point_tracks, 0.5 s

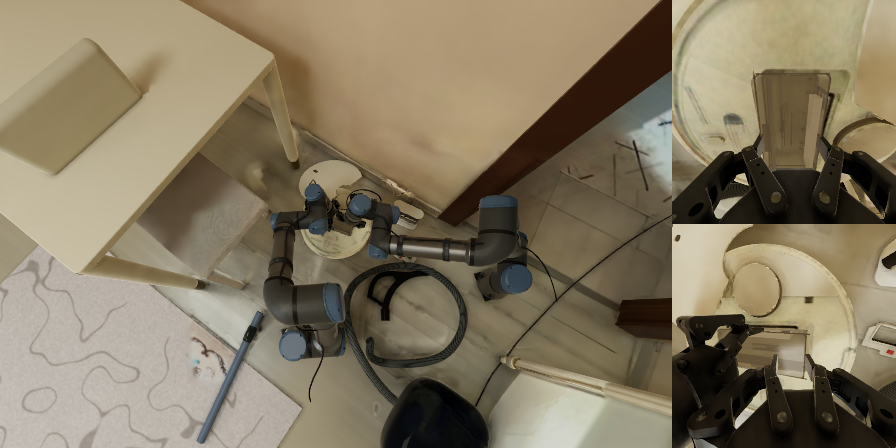R 57 -1 1436, -12 24 96, 93 37 2, 45. L -3 -13 1480, 27 37 89, 35 -90 26, 79. Camera 1504, -1 -28 -96
0: (352.4, 217.2, 1.320)
1: (341.7, 221.3, 1.435)
2: (354.4, 226.4, 1.437)
10: (328.0, 211.3, 1.373)
11: (338.9, 212.3, 1.493)
12: (331.7, 230.6, 1.467)

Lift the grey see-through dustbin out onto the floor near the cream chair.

0: (357.8, 217.4, 1.298)
1: (346.5, 221.6, 1.413)
2: (359.4, 226.7, 1.415)
10: (328.3, 210.8, 1.363)
11: (338.6, 213.4, 1.481)
12: (332.6, 228.6, 1.459)
